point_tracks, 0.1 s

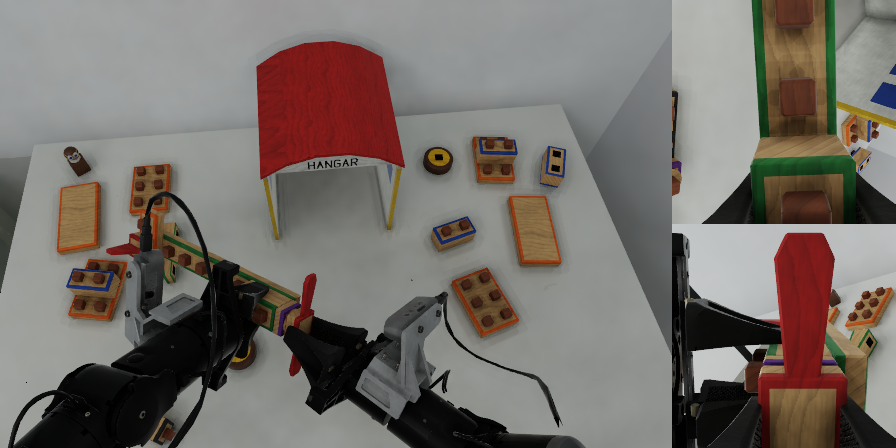R -34 123 587, -79 -47 40, 54 -20 82, 31. L -94 93 617, 40 -24 88, 16 -93 -33, 31. Camera 772, 0 -51 -86
0: (394.9, 400.0, 0.538)
1: (291.2, 343.6, 0.566)
2: (318.1, 326.5, 0.607)
10: (188.9, 349.8, 0.511)
11: (258.1, 283.7, 0.608)
12: (253.1, 322.3, 0.625)

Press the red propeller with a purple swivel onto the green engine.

0: (398.5, 402.7, 0.534)
1: (302.9, 340.3, 0.576)
2: (313.5, 333.6, 0.592)
10: (191.2, 350.4, 0.508)
11: (259.7, 296.8, 0.611)
12: (257.6, 311.9, 0.617)
